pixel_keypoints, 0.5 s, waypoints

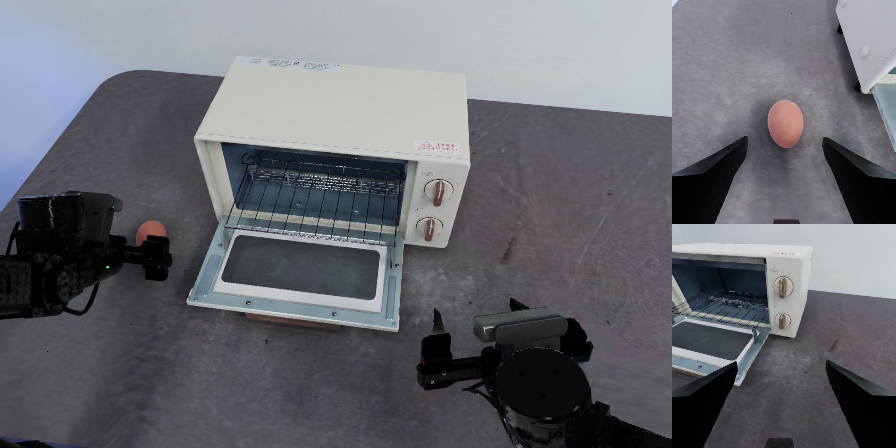R 157 100 536, -11 -49 86, 99 -10 7, 88. L -296 33 711, 10 -13 99, 99 11 -9, 76. Camera 611, 0 -64 -77

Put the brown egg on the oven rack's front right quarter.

R688762500593642500685625500 L272547560341527551290519548
